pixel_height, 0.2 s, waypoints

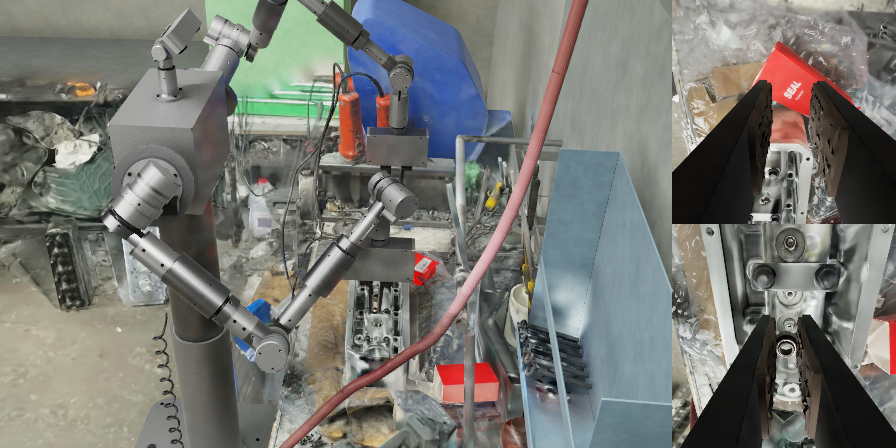R 84 1091 1294, -1 100 0, 100 1 -6, 10. L 149 1053 1698, 0 100 0, 100 0 -5, 19. Camera 1301, 0 56 83, 100 0 0

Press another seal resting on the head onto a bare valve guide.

R377311213501500499495 L395188249499500500499
